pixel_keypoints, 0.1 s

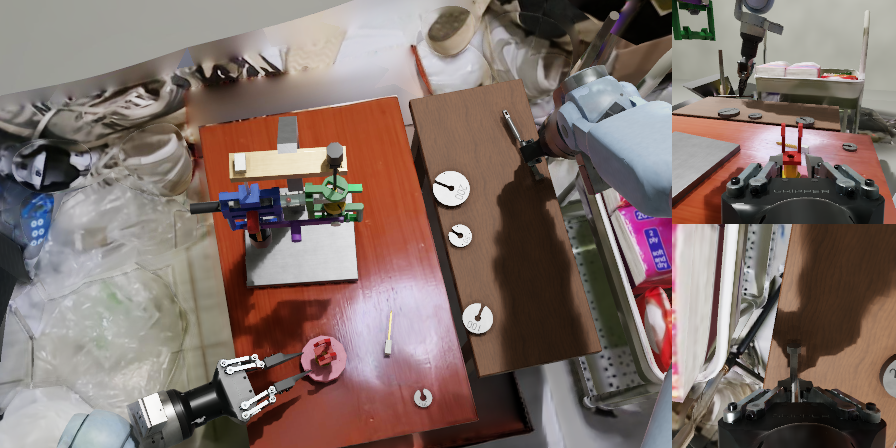R 304 -107 1423, -9 9 99, -92 36 -12, 8. L -50 199 1285, 89 -31 34, 41 87 -27, 26. Camera 1352, 0 -30 -95

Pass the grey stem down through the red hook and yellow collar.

R717373473696396475684403475 L387771472472730470457691469
